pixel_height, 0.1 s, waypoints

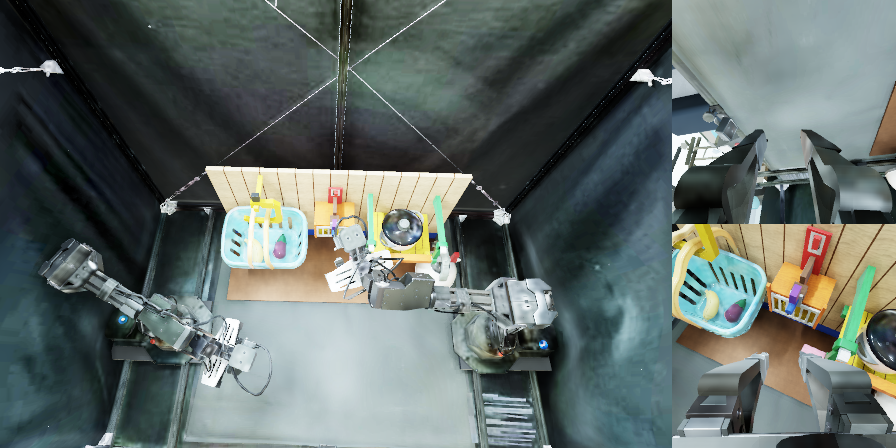R 49 885 340, -25 72 65, 92 -3 39, 29. L -200 1025 118, 48 87 -12, 27 -1 96, 27. Camera 1228, 2 90 44, 100 -2 0

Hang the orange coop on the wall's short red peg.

R388316318482442487501 L246360202500500500501
